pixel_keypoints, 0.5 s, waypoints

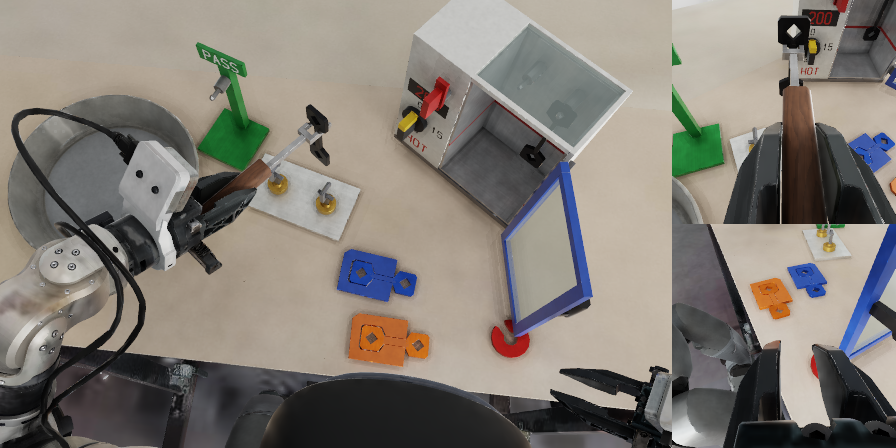R 226 158 559, -81 -24 53, 46 -83 32, 20. L -94 -36 557, 66 -46 59, 70 66 -28, 18. Camera 681, 0 -35 -94

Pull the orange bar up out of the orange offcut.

R864822500724766501735717499 L214570551317466557303451545
